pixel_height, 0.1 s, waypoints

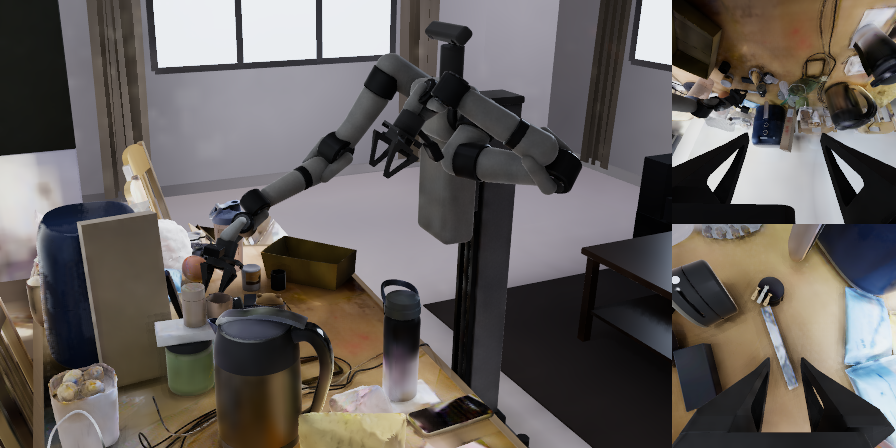R -312 816 1735, -26 81 -52, -96 -16 23, 37. L 99 450 1596, -53 83 -15, 29 1 -96, 89. Camera 845, 0 34 94, 100 0 0

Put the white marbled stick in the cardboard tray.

R212296022500499500499 L381167395500500500499
